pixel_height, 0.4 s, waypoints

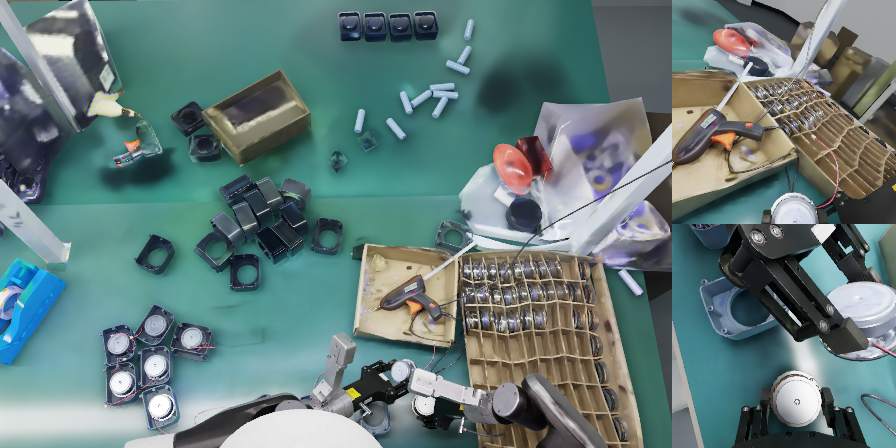R 209 1235 177, -48 86 14, 29 0 96, 49. L 144 1170 227, 80 38 46, 59 -46 -66, 45. Camera 1269, 2 90 43, 100 -2 0

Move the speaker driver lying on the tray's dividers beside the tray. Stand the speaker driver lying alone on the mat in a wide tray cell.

R428405028500500500480 L399374099500500500485
